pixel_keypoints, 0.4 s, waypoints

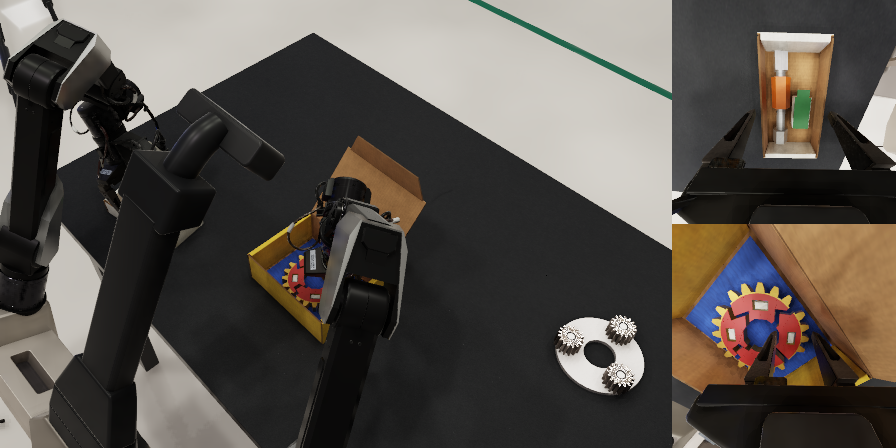R 7 92 1153, 1 40 92, 100 -4 1, 48. L -360 -54 1240, 32 78 53, -58 61 -54, 97. Camera 964, 0 -65 -76

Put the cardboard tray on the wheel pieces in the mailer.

R500503442481542449518543449 L282386505290494504337438506
